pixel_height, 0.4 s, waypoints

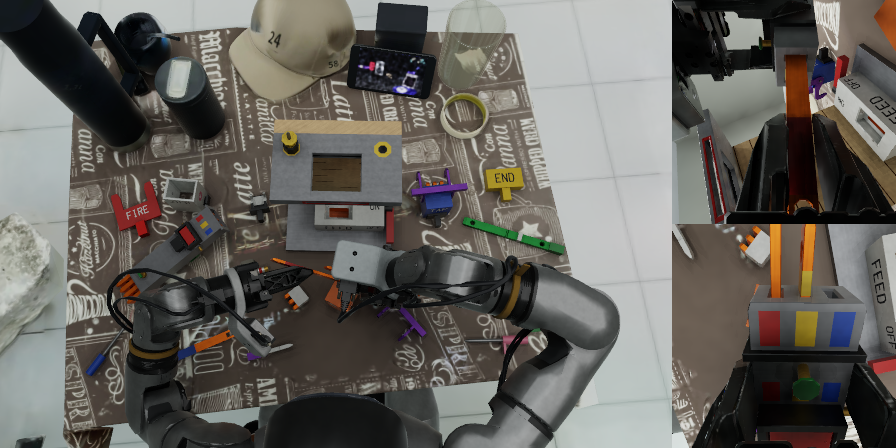R 33 747 126, -37 92 10, 22 -2 98, 44. L -60 707 130, 89 35 30, -39 91 10, 14. Camera 873, -2 96 27, 100 2 0

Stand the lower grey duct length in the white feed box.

R369281126500500500456 L309276161500500500486
